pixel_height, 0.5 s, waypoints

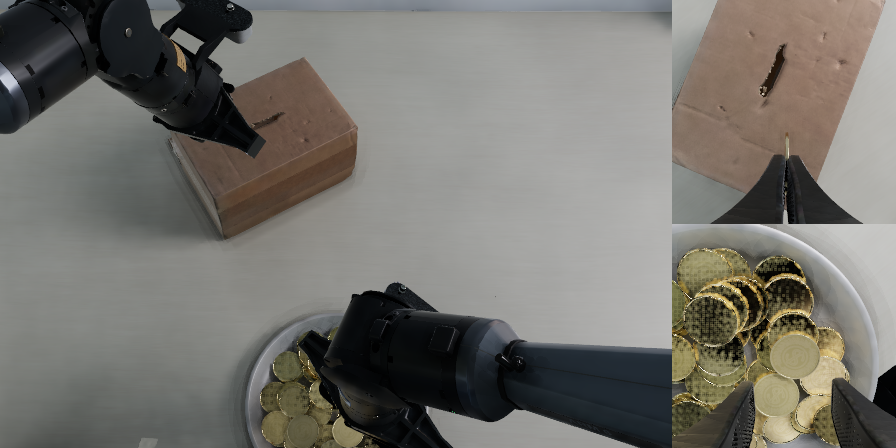R 37 604 103, 5 100 -2, 75 -5 -66, 41. L -119 480 370, 22 92 32, 79 3 -61, 0. Camera 663, 0 88 47, 100 0 0

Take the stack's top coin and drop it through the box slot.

R373410055501499498499 L216105183498525497499
